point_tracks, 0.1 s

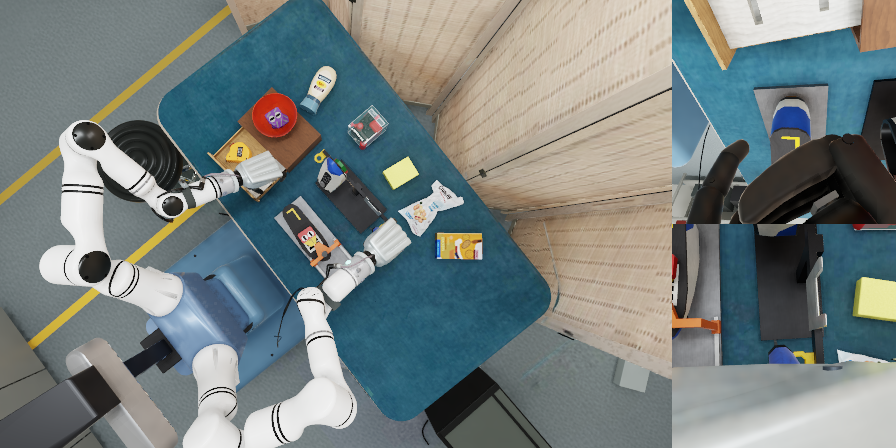R 121 25 1007, -20 -31 93, 78 -62 -4, 21, tips -30 86 132, -35 121 133, -30 80 72, -46 83 66, -64 89 60. L -194 -114 1086, 22 49 84, 84 -54 9, 57, tips 35 66 138, 39 137 135, 32 81 71, 49 85 65, 65 90 57. Camera 1235, -1 -4 -100
0: (395.3, 249.6, 0.896)
1: (374.1, 237.9, 1.008)
2: (385.9, 228.6, 1.007)
3: (-0.030, 0.086, 0.132)
4: (-0.035, 0.121, 0.133)
5: (-0.030, 0.080, 0.072)
6: (-0.046, 0.083, 0.066)
7: (-0.064, 0.089, 0.060)
10: (253.8, 159.7, 0.985)
11: (281.5, 178.7, 1.090)
12: (259.3, 192.4, 1.083)
13: (0.035, 0.066, 0.138)
14: (0.039, 0.137, 0.135)
15: (0.032, 0.081, 0.071)
16: (0.049, 0.085, 0.065)
17: (0.065, 0.090, 0.057)

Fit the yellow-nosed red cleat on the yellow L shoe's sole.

0: (403.6, 249.8, 0.899)
1: (383.3, 235.2, 1.010)
2: (388.9, 230.5, 1.009)
3: (-0.030, 0.085, 0.132)
4: (-0.035, 0.120, 0.133)
5: (-0.029, 0.080, 0.072)
10: (253.8, 159.6, 0.985)
11: (282.4, 178.0, 1.090)
12: (258.3, 192.9, 1.082)
13: (0.035, 0.066, 0.137)
